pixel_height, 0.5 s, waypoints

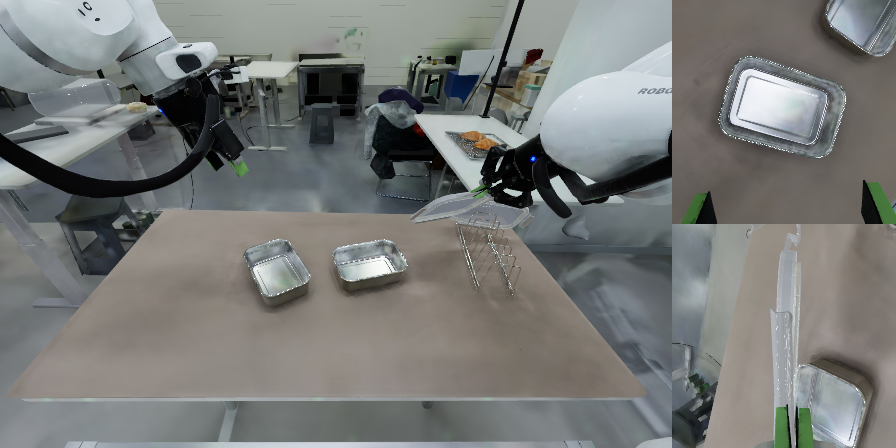R 311 290 511, -26 80 54, 34 60 -73, 3. L -201 253 507, 35 93 13, 75 -20 -63, 83. Camera 566, 2 60 80, 100 -3 0

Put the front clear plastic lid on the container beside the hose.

R449198270511459508497 L231171313500500500500
